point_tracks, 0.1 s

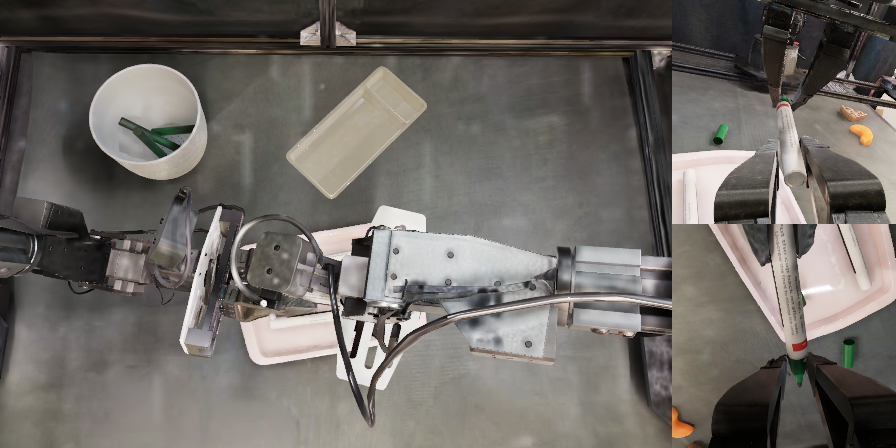R 51 85 573, 6 26 96, 27 -93 24, 9. L -29 73 579, 99 17 -4, -16 84 -52, 12. Camera 703, 1 -25 -97
0: (390.4, 290.0, 0.458)
1: (383.2, 322.2, 0.570)
2: (390.6, 294.0, 0.577)
10: (192.5, 275.6, 0.584)
11: (304.5, 310.4, 0.571)
12: (310.6, 281.4, 0.588)

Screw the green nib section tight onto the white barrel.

0: (390.2, 292.7, 0.454)
1: (381.6, 319.9, 0.568)
2: (386.5, 300.5, 0.573)
10: (193.1, 276.0, 0.583)
11: (306.7, 305.8, 0.577)
12: (310.0, 286.2, 0.578)
